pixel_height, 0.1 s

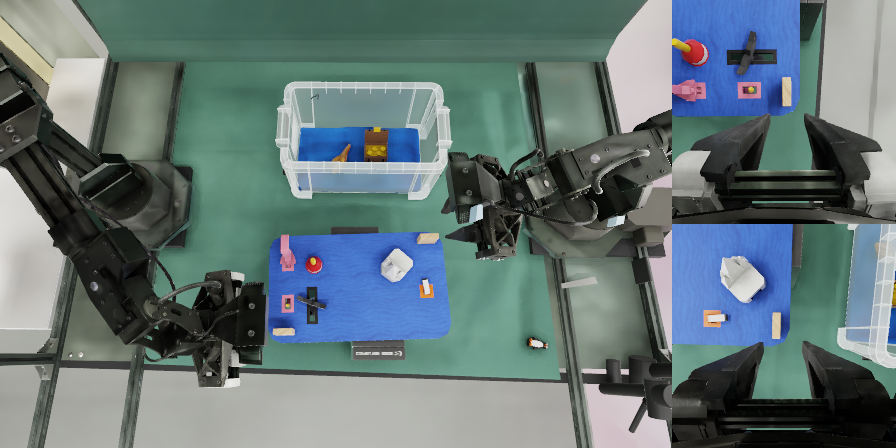R 175 648 205, -48 88 -2, -6 -1 100, 38. L -125 655 37, 50 87 2, 3 0 -100, 31. Camera 873, -1 95 30, 100 1 0

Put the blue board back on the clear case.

R451228219500502501499 L261331218500500500501
